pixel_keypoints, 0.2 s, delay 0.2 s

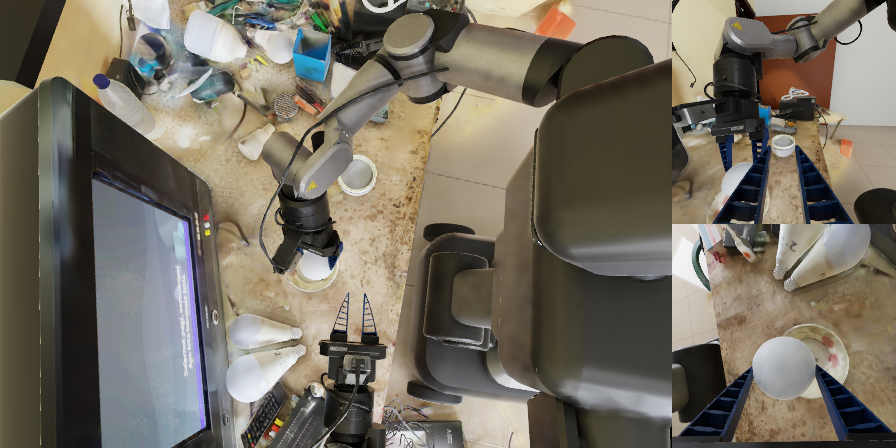R -42 77 923, 8 64 77, -88 -32 36, 69. L 38 142 801, 6 -99 14, 100 6 -2, 27. Camera 1049, 0 -23 -97

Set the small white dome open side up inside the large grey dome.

R487469506505558445478543464 L517712499531615500509613499
